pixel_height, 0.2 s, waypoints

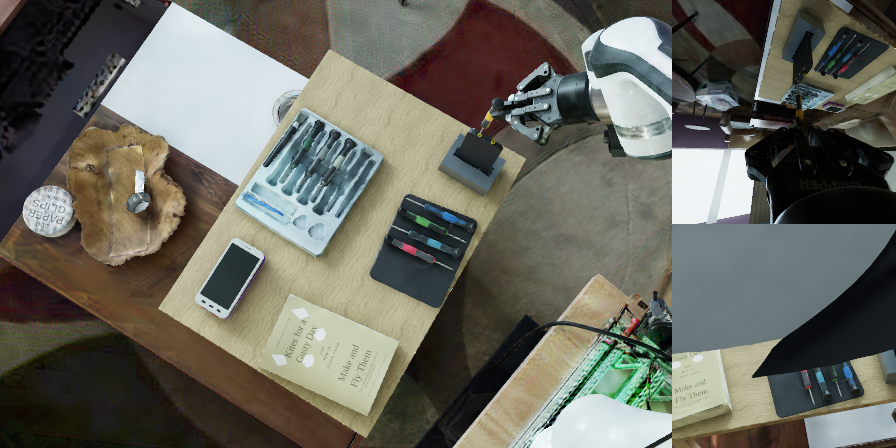R 265 1157 464, -70 70 12, -19 -2 -98, 11. Camera 1643, 0 97 24, 100 0 0

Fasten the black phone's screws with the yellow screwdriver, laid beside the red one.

R500116483498519500489
